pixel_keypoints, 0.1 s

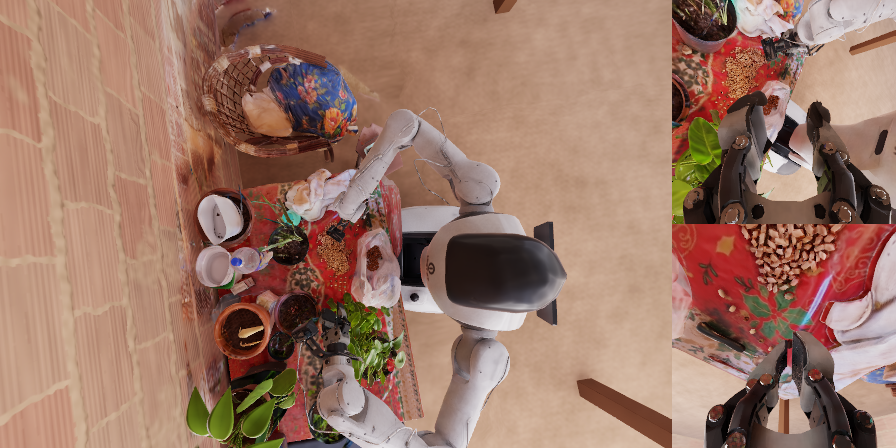R 44 -43 1396, -1 9 100, -83 -56 4, 4. L -5 249 969, -6 -73 68, 67 -54 -51, 34. Camera 1452, 0 -7 -100

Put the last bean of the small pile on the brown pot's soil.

R509489485508495487506493486 L501687500506620498491633502
